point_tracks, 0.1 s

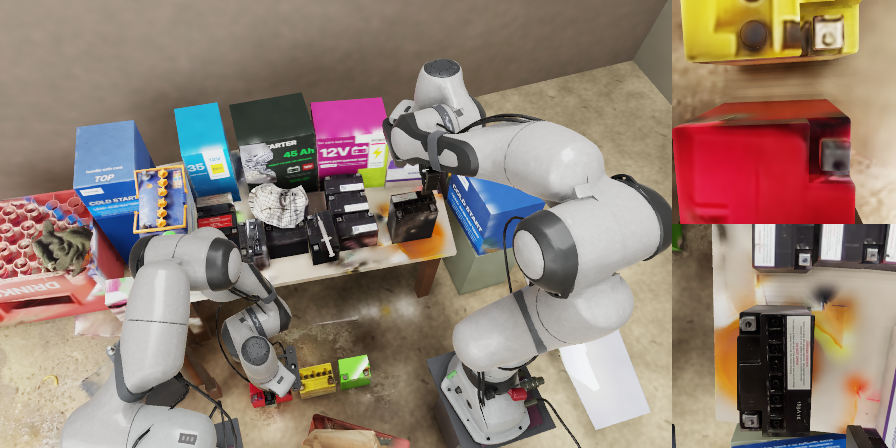R 206 -112 1334, 1 53 85, -20 -83 52, 88. L -193 482 1601, 0 52 85, 20 84 -51, 71. Camera 1669, 0 -53 -85
0: (426.4, 146.4, 1.232)
1: (426.4, 196.1, 1.306)
2: (413.8, 161.4, 1.362)
10: (265.9, 376.5, 1.498)
11: (272.6, 403.5, 1.577)
12: (268.4, 372.8, 1.624)

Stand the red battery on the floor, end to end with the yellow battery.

0: (426.4, 146.5, 1.233)
1: (426.4, 196.2, 1.306)
2: (413.8, 161.5, 1.362)
10: (265.6, 376.7, 1.495)
11: (271.4, 397.0, 1.584)
12: (269.0, 380.1, 1.610)
